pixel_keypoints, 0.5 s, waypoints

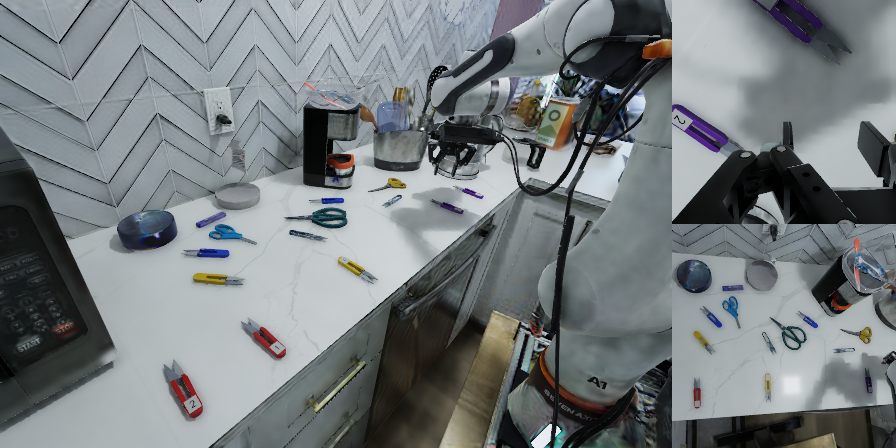R 340 -161 1018, -4 77 63, -99 -10 5, 52. Camera 478, 5 -84 -53

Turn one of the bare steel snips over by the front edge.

R607372488600420516582427473
